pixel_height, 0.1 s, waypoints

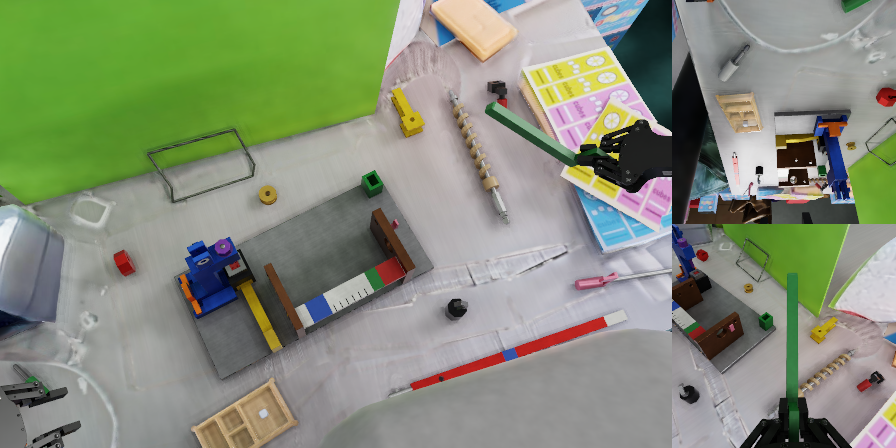R 324 707 345, -77 57 29, 35 -2 94, 8. L -298 685 28, 64 69 33, -45 -1 89, 32. Camera 928, 0 94 34, 100 0 0

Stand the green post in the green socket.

R581146223511474496492 L059413243500499500501
